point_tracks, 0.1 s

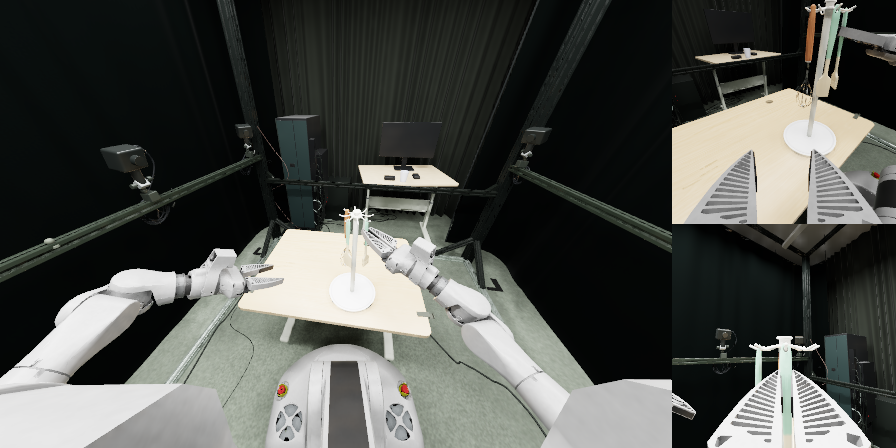R 103 25 633, -68 -56 47, 72 -39 58, 12. L -214 174 654, 68 8 73, 65 41 -65, 71. Base. Camera 732, -1 -84 -54
0: (396.4, 254.0, 0.576)
1: (363.6, 233.5, 0.624)
2: (369.5, 229.6, 0.642)
10: (237.8, 278.4, 0.566)
11: (280.3, 281.9, 0.625)
12: (268.9, 266.7, 0.683)
base: (0.000, 0.000, 0.000)

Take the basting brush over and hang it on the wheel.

0: (395.9, 254.1, 0.578)
1: (364.5, 232.6, 0.627)
2: (368.2, 230.2, 0.639)
10: (237.8, 278.5, 0.566)
11: (280.3, 282.0, 0.624)
12: (268.9, 266.6, 0.683)
